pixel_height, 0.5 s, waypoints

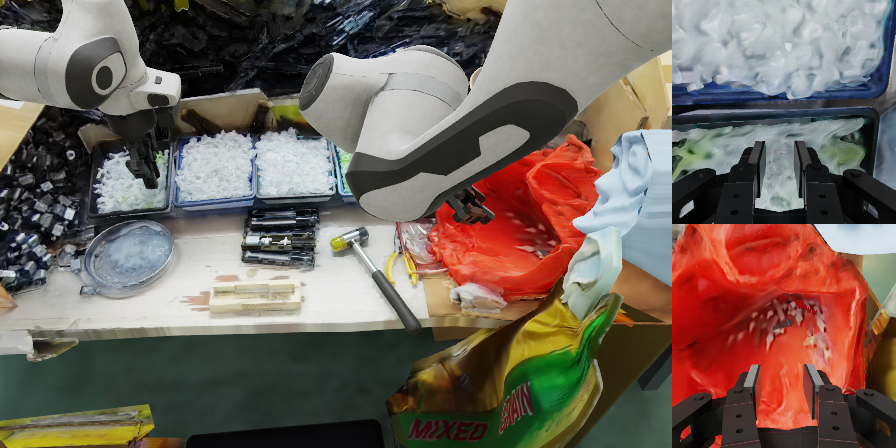R 194 574 579, 68 72 13, 18 0 -98, 30. L -342 661 756, 0 100 -2, 9 -2 -100, 21. Camera 727, -1 72 69, 100 2 0

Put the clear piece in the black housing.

R478206153500500500500 L153179055501500500499
